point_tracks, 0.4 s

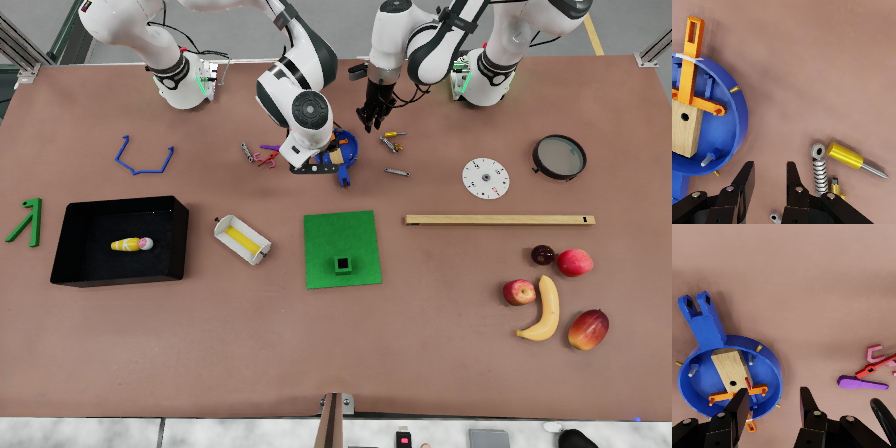R -63 -214 938, -5 0 100, -100 5 -5, 47. L 116 -311 1014, -5 49 87, 86 -43 29, 30. Camera 939, -2 -33 -94
0: (313.9, 141.0, 0.818)
1: (325.8, 151.2, 0.940)
2: (303.2, 152.0, 0.936)
10: (378.8, 94.7, 0.910)
11: (378.8, 124.0, 1.021)
12: (366.0, 129.2, 1.007)

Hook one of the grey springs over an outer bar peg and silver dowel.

0: (251.4, 95.3, 0.824)
1: (272.6, 121.0, 0.941)
2: (250.2, 118.1, 0.942)
10: (404.6, 105.1, 0.925)
11: (398.2, 130.1, 1.041)
12: (387.7, 136.6, 1.023)
